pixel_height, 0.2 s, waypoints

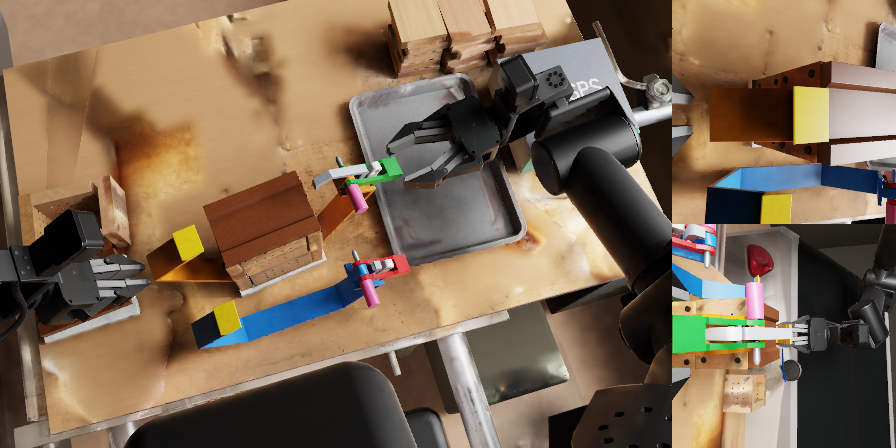R 90 787 342, -91 9 -40, -40 0 91, 44. L -258 798 188, 55 80 24, 40 0 -92, 15. Camera 932, 0 95 31, 100 0 0

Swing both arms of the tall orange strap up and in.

R397166144500500500499 L139276134501500499499
